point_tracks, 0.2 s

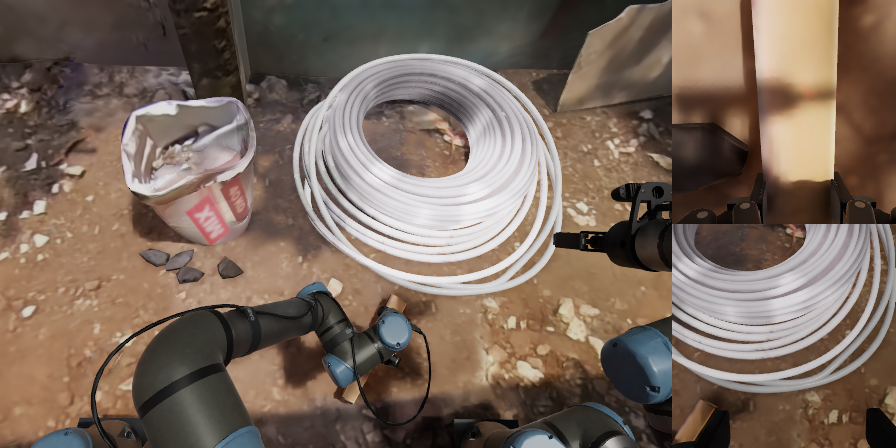R 458 31 753, -5 -1 100, 100 4 5, 88. L 97 362 1108, -6 44 89, 86 47 -17, 42. Camera 1223, 7 -46 -89
0: (627.9, 243.8, 0.633)
1: (550.6, 239.1, 0.750)
2: (605.6, 241.4, 0.756)
10: (377.8, 347.1, 1.001)
11: (380.9, 360.2, 1.103)
12: (361.2, 348.3, 1.114)

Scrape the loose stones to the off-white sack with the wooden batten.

10: (375.7, 347.0, 1.009)
11: (372.5, 356.2, 1.115)
12: (365.7, 352.1, 1.119)
